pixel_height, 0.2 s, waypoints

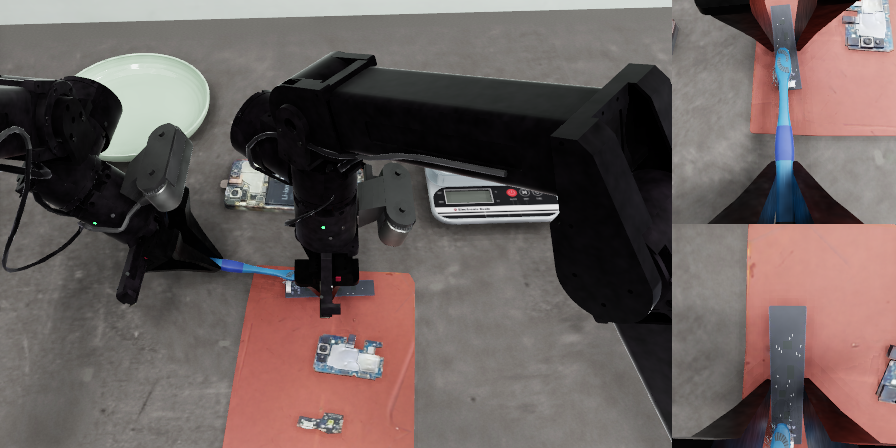R -11 597 406, 1 100 -2, 2 -2 -100, 19. L -130 567 413, 67 74 -2, -6 3 -100, 10. Camera 612, 0 78 63, 100 0 0

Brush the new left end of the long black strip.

R326283015500500500496 L209254045500500500490
